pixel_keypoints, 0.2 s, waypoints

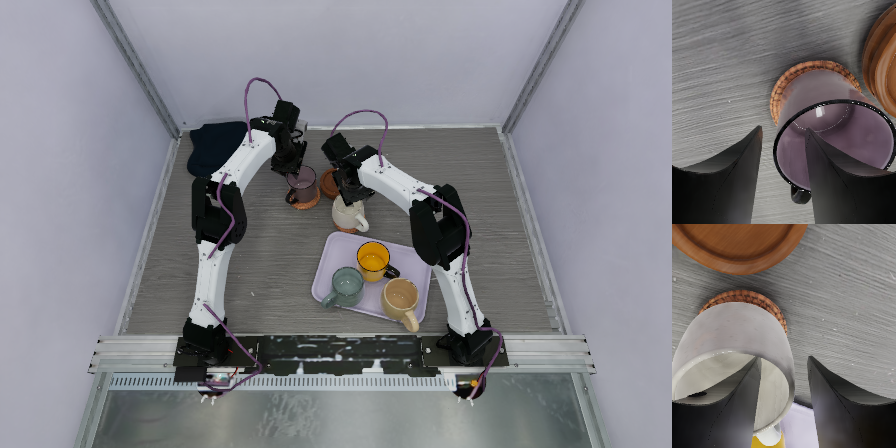R 63 -71 1053, 5 9 99, 92 -39 -1, 36. L -135 -150 1098, 11 12 99, 97 22 -14, 35. Camera 962, -3 -49 -87

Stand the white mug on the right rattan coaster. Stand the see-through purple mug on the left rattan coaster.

R524449482514468484534455484 L443406487463430488442424488
